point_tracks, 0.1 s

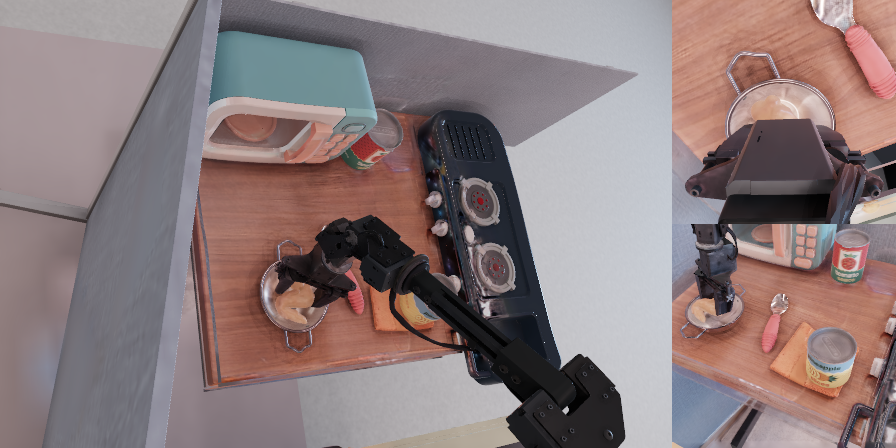R -44 85 798, -46 45 76, 88 38 30, 45. Camera 742, 49 -32 -81
0: (345.9, 250.7, 0.706)
1: (278.7, 281.3, 0.788)
2: (324.3, 298.8, 0.808)

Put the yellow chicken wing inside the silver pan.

0: (338.7, 251.9, 0.715)
1: (289.0, 289.3, 0.803)
2: (302.9, 294.4, 0.809)
